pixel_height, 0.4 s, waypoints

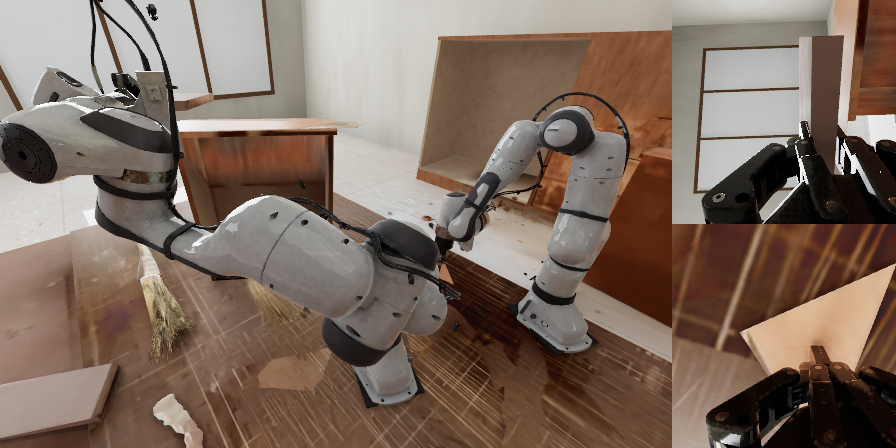R 440 809 976, -3 100 -6, -44 -7 -90, 0. L -397 101 660, -13 0 99, 0 100 0, 21. Camera 823, 0 51 86, 100 0 0

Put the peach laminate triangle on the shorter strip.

R440266014500500500500 L150106722500500500479
